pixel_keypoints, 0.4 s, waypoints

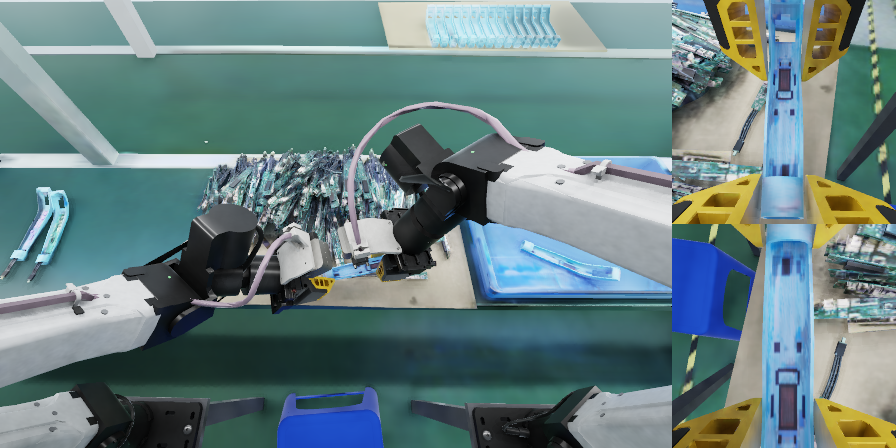R 73 64 491, -37 52 77, -22 -85 47, 24. L -16 82 485, 85 8 52, 21 86 -47, 20. Camera 559, -1 -49 -87

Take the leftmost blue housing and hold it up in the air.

R587501499549583490539533508 L418575500492586507488563495
